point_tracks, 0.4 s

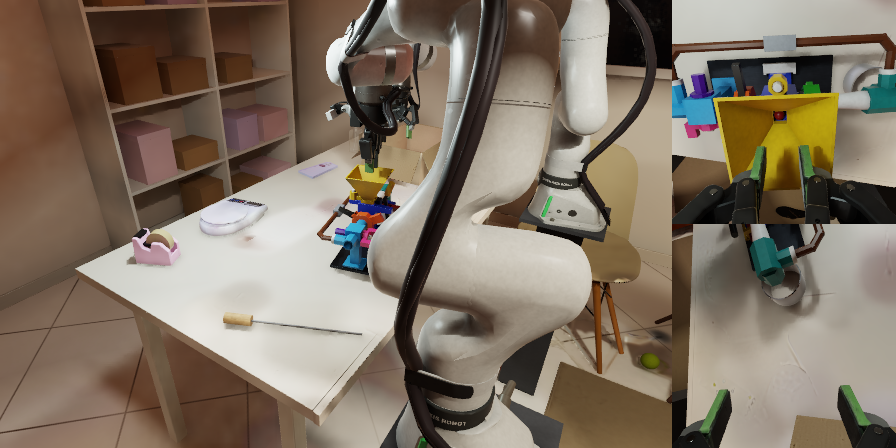R 198 -277 1421, -3 100 -6, -80 1 60, 86. L 92 -153 1113, 1 88 48, 36 -45 82, 27. Camera 642, -1 -88 -48
0: (396.5, 105.0, 1.428)
1: (410.2, 138.3, 1.389)
2: (382.0, 142.5, 1.452)
10: (373.0, 119.3, 1.055)
11: (374.1, 162.1, 1.132)
12: (368.8, 168.3, 1.094)

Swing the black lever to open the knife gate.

0: (396.6, 105.0, 1.428)
1: (410.2, 138.3, 1.389)
2: (382.0, 142.5, 1.452)
10: (373.4, 119.2, 1.050)
11: (373.8, 162.2, 1.127)
12: (368.6, 168.4, 1.088)
